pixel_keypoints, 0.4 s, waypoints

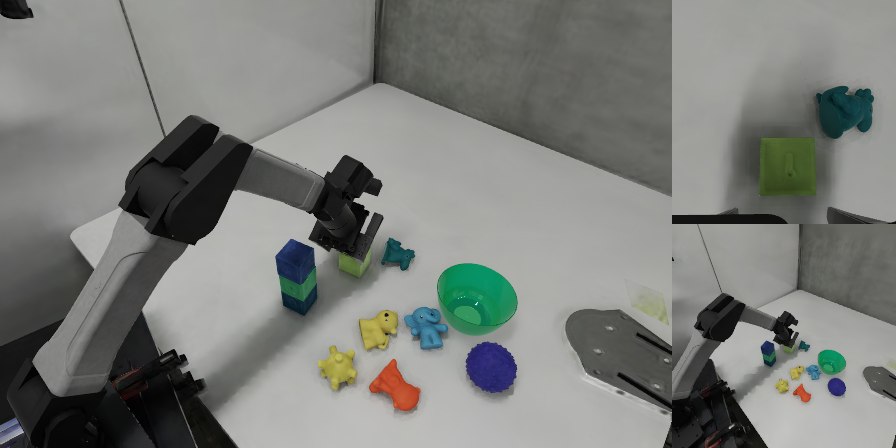R 17 65 868, 26 30 92, 87 33 -36, 74. Camera 718, 0 -73 -69

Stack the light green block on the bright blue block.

R497520498493529497530552501
